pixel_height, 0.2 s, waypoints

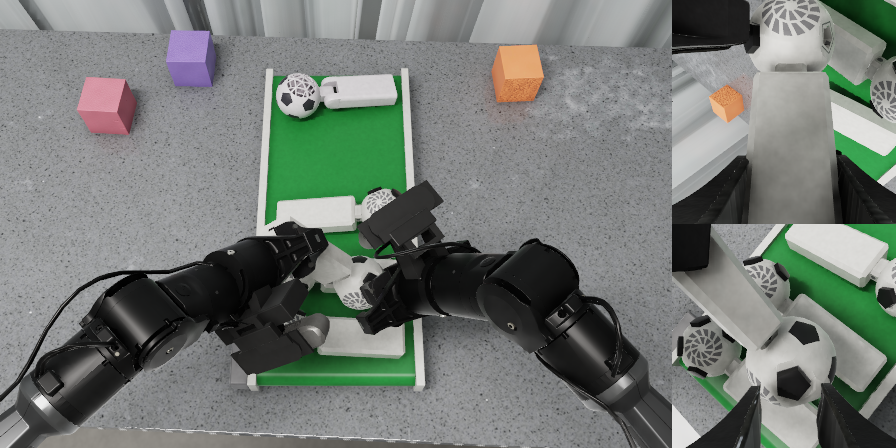R 45 674 242, -45 84 30, 76 18 63, 30. L -44 640 269, 50 67 54, -76 64 -10, 44. Camera 850, -1 91 42, 100 1 0

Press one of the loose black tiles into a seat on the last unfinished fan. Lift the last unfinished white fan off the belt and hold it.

R381284174500500499472 L300250210500499500456
